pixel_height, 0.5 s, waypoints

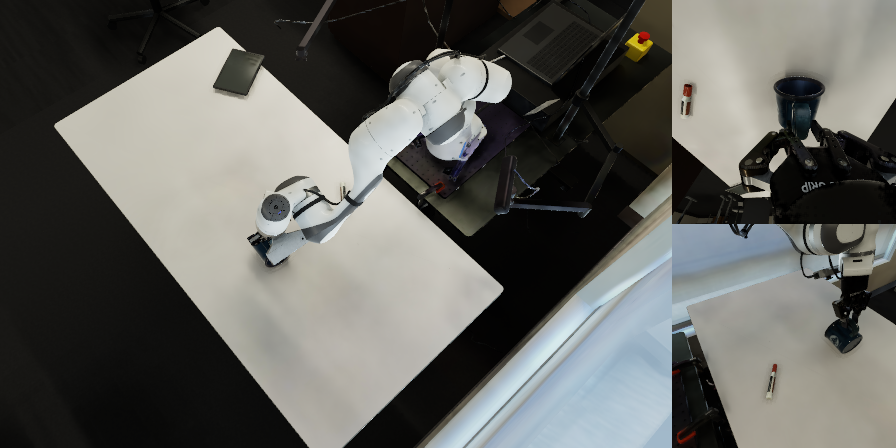R -204 1463 696, -17 96 24, -80 0 -60, 40. Camera 1587, 0 89 45, 100 0 0

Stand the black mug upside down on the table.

R267234123445499458499
